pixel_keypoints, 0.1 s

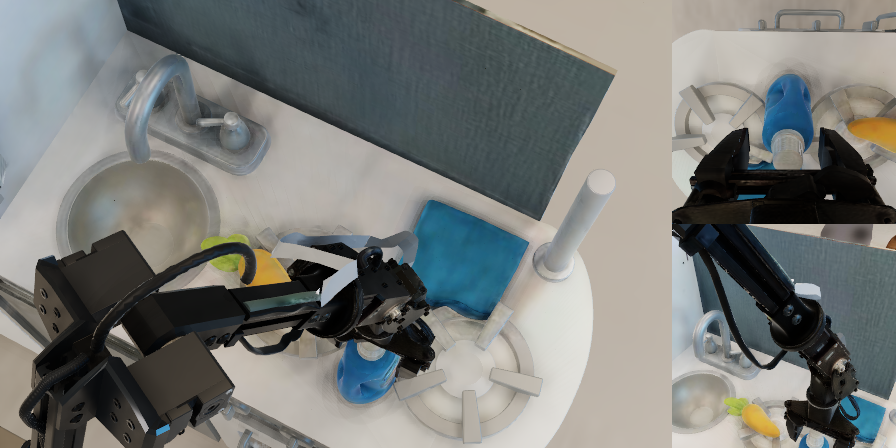R 32 103 879, 2 35 94, -89 -42 17, 53. Camera 973, 0 -35 -94

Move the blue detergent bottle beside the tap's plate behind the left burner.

R538624505554694509519668501
